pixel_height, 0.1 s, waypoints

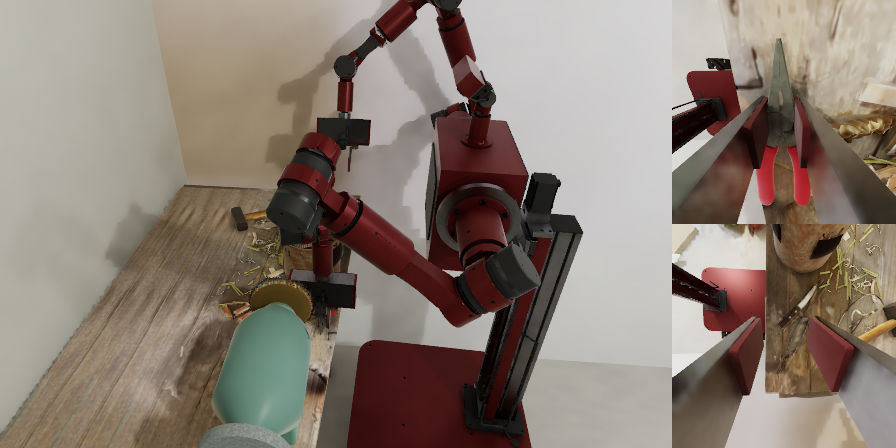R 19 672 1294, -4 94 -34, -100 -1 9, 35. L -32 869 838, -1 100 0, -99 -1 12, 18. Camera 888, 0 56 83, 100 0 0

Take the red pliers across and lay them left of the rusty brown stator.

R342167215499500499499 L323321019499500500482
